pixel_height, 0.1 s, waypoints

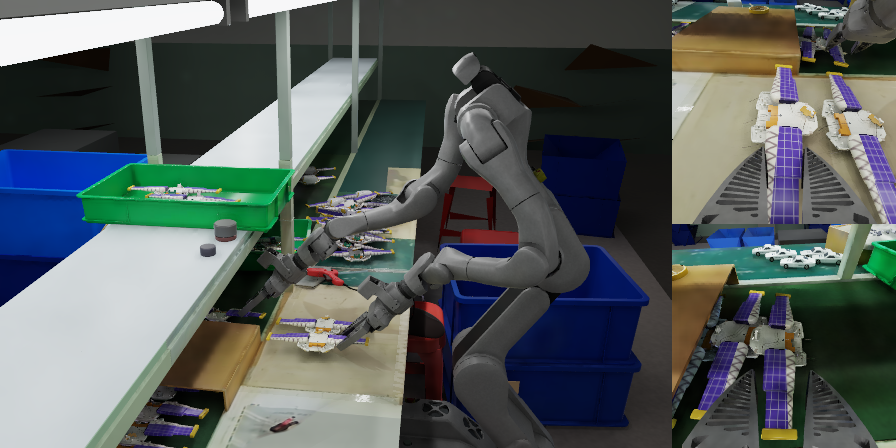R -282 970 1891, -71 70 12, 21 5 98, 70. L 21 967 1679, -70 71 12, 14 -2 99, 48. Camera 1013, 0 34 94, 100 0 0

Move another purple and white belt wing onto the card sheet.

R245312030500499500501 L343344034500500501457
